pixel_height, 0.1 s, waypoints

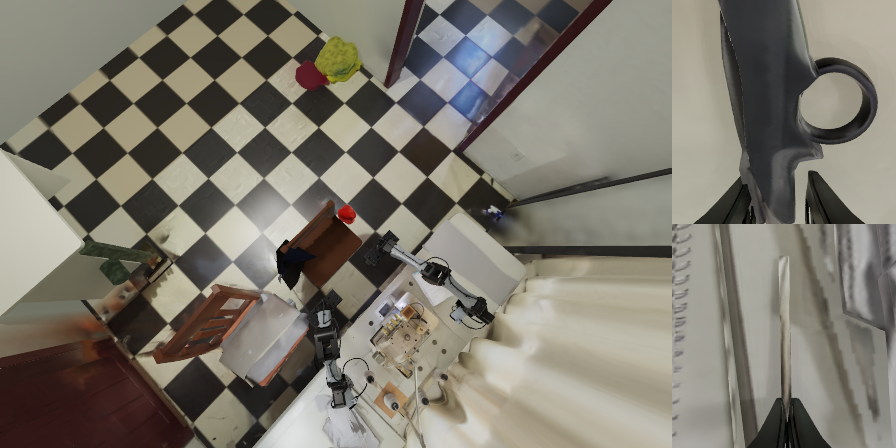R 59 1759 -454, 33 86 -38, -77 1 -64, 4. L 685 1767 -38, 12 99 3, -72 7 69, 27. Camera 1779, 0 97 23, 100 0 0

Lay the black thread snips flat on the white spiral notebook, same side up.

R347390028503502504496 L464304042500500501494
